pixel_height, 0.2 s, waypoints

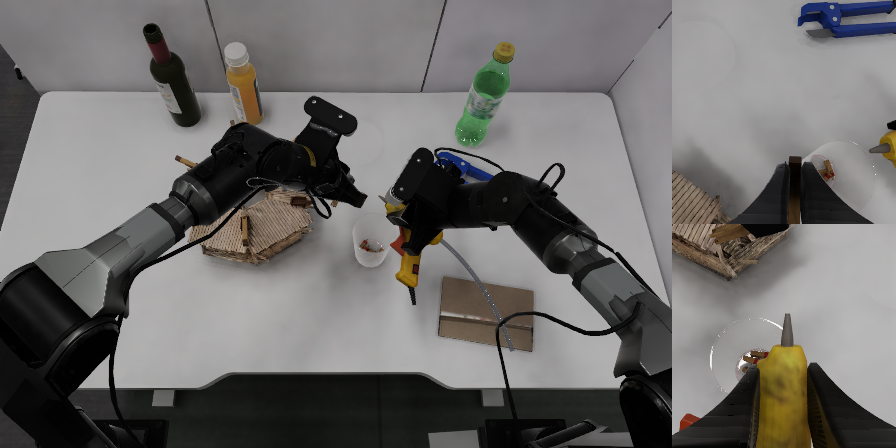R 100 686 339, -52 79 33, 50 -3 87, 23. L 14 661 375, 45 84 32, 75 -15 -65, 6. Camera 859, 0 91 42, 100 0 0

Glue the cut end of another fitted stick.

R401211173500500500477 L333181191503520511494
